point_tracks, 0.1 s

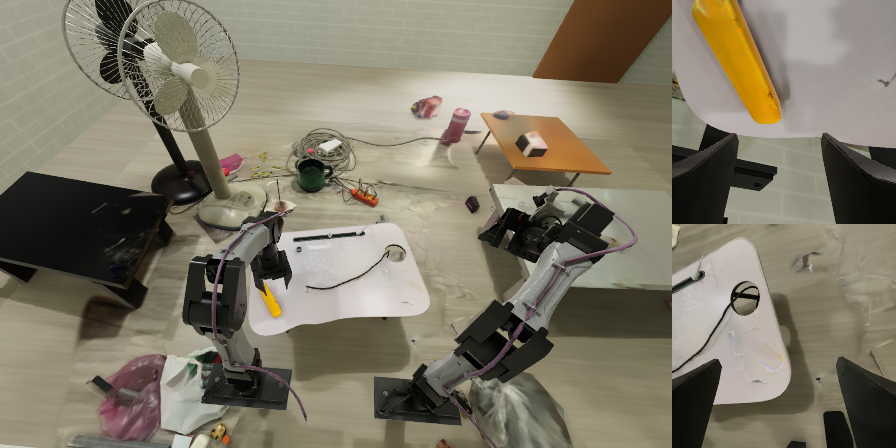R 433 46 734, -15 -23 96, 91 34 22, 87. L -192 201 858, -4 68 74, 94 -23 27, 62. Camera 1126, 3 -64 -77
0: (533.9, 256.4, 0.619)
1: (480.5, 234.3, 0.722)
2: (511.4, 247.4, 0.746)
10: (270.3, 266.2, 0.770)
11: (288.1, 283.8, 0.869)
12: (262.4, 291.4, 0.847)

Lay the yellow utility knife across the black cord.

0: (533.9, 256.4, 0.619)
1: (480.5, 234.3, 0.722)
2: (511.3, 247.4, 0.746)
10: (265.2, 268.1, 0.762)
11: (283.7, 283.0, 0.866)
12: (258.7, 293.7, 0.839)
